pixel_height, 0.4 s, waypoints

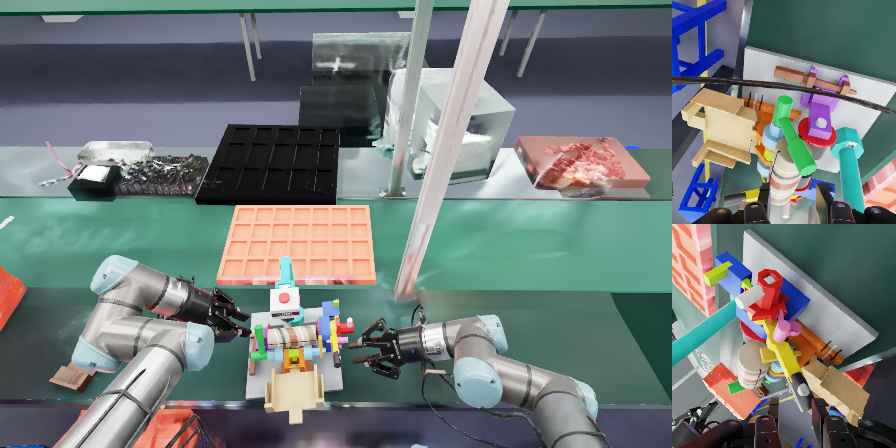R 47 822 350, -88 48 7, 29 64 -72, 30. L -216 776 399, 64 76 7, -28 14 95, 41. Camera 974, 0 73 68, 100 0 0

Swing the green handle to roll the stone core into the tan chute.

R359352159500500500499 L247328171499500493499
